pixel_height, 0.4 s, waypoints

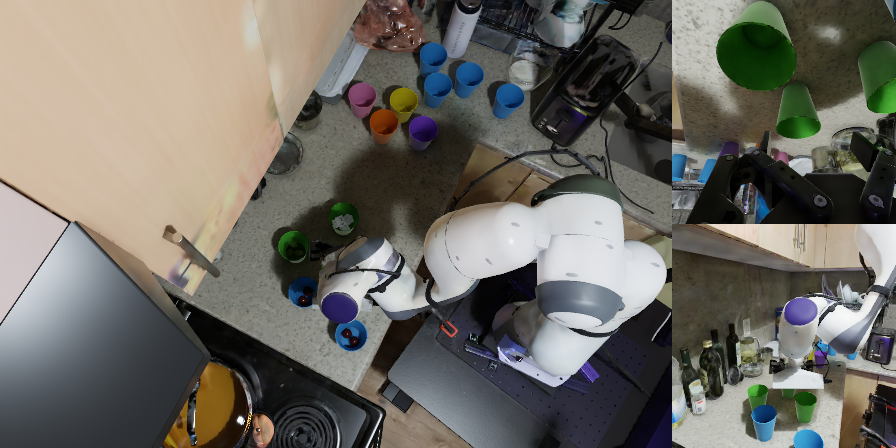R 16 1280 335, 2 81 58, -100 -1 6, 87. Camera 1424, 0 96 28, 100 0 0

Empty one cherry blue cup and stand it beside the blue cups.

R306301120499491499501
